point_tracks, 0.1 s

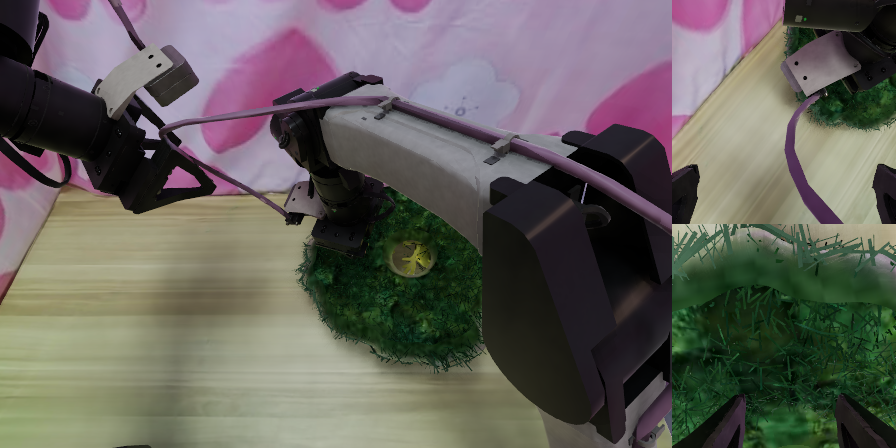R 31 21 558, 18 47 86, 35 -85 39, 46. L -163 -67 407, 55 18 81, 59 60 -54, 90. Camera 578, -4 -54 -84
0: (343.6, 193.8, 0.454)
1: (349.6, 258.0, 0.545)
2: (364.3, 219.0, 0.571)
10: (54.7, 115.8, 0.309)
11: (204.9, 190.1, 0.378)
12: (166.0, 137.5, 0.436)

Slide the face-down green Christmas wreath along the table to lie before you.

0: (352.8, 204.0, 0.459)
1: (357.8, 269.6, 0.545)
2: (372.3, 231.4, 0.573)
10: (62.4, 117.4, 0.313)
11: (211.0, 191.5, 0.375)
12: (176.8, 137.4, 0.437)
